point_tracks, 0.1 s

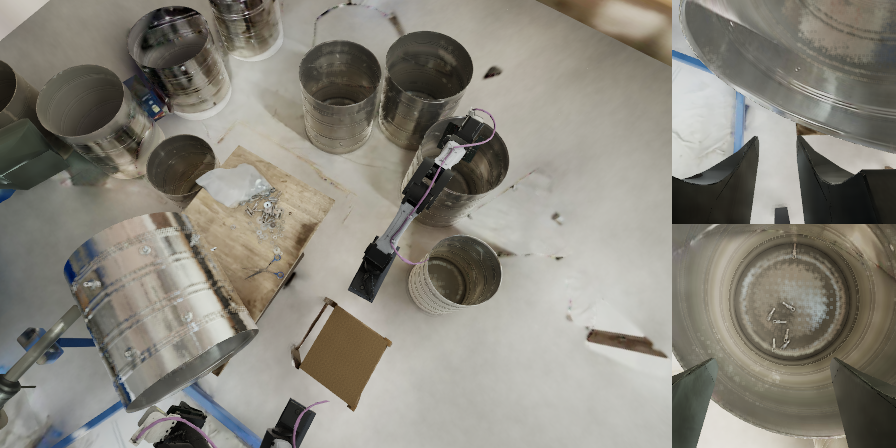R 459 -287 1441, 32 -29 90, 86 48 -15, 86. L -391 462 928, -70 -32 64, 56 -80 21, 28. Camera 1324, 0 -30 -95
0: (454.1, 153.2, 1.333)
1: (442.8, 143.2, 1.449)
2: (467.9, 155.5, 1.433)
10: (200.9, 443.8, 0.851)
11: (184.5, 401.5, 0.933)
12: (171.9, 419.1, 0.923)

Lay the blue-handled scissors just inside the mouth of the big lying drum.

0: (454.2, 152.7, 1.330)
1: (442.9, 142.5, 1.445)
2: (468.4, 154.9, 1.429)
10: (222.5, 427.7, 0.876)
11: (205.5, 385.7, 0.955)
12: (195.4, 401.1, 0.952)
